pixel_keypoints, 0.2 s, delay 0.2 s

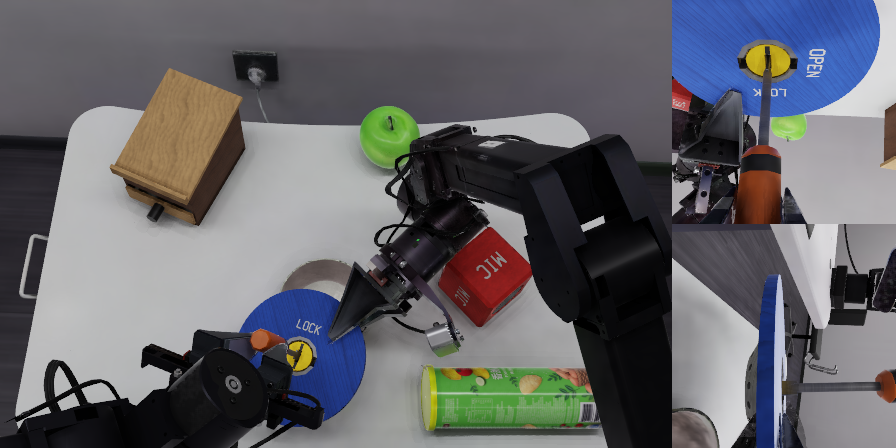R 4 113 791, -71 70 -2, -25 -29 -92, 9. L -63 116 699, 37 -26 89, -91 -28 30, 20. Camera 865, 2 -43 -90

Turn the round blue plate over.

R583540500506659495502654505 L387780502427683503446687513
